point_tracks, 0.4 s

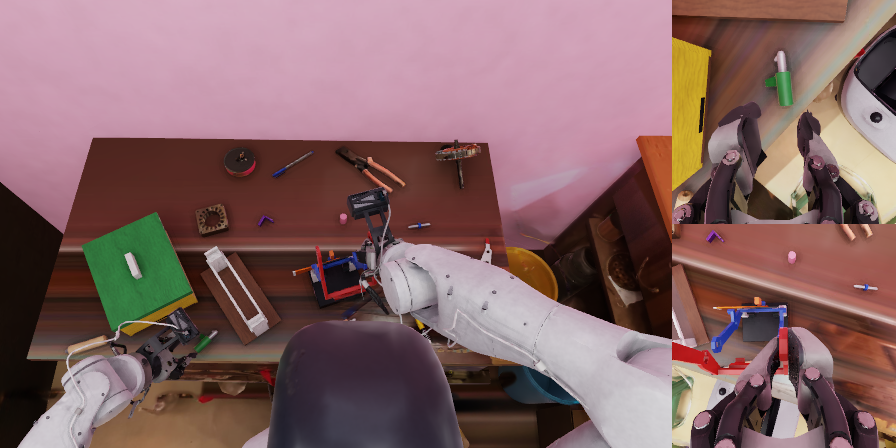R 69 37 906, -23 -20 95, 95 -26 17, 6. L -333 276 1015, 31 -3 95, 65 73 -19, 30. Camera 1111, 1 -45 -90
0: (392.2, 259.5, 0.791)
1: (365.0, 244.5, 0.903)
2: (377.5, 240.9, 0.908)
10: (147.4, 366.9, 0.901)
11: (192.0, 357.9, 1.011)
12: (178.6, 340.2, 1.020)

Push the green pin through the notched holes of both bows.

0: (392.2, 259.4, 0.791)
1: (366.4, 244.0, 0.904)
2: (375.9, 241.2, 0.907)
10: (146.1, 368.3, 0.908)
11: (189.4, 360.0, 1.019)
12: (175.0, 343.0, 1.029)
